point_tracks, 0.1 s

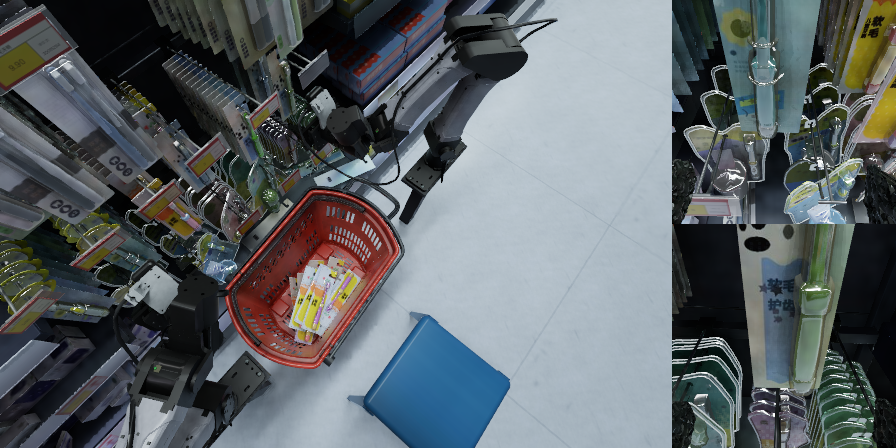R -82 -271 834, -74 -50 45, 64 -73 24, 85. L -333 109 638, -68 -41 61, 67 -69 27, 83. Camera 1239, 0 -36 -93
0: (339.0, 134.3, 0.779)
1: (289.4, 130.1, 0.821)
2: (317.3, 102.9, 0.847)
10: (188.1, 317.0, 0.565)
11: (183.9, 261.2, 0.652)
12: (140.4, 301.0, 0.624)

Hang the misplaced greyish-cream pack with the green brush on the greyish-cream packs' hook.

0: (323.6, 123.2, 0.774)
1: (273.0, 118.5, 0.808)
2: (301.0, 92.7, 0.839)
10: (188.1, 317.1, 0.565)
11: (184.2, 261.1, 0.652)
12: (140.3, 301.3, 0.624)
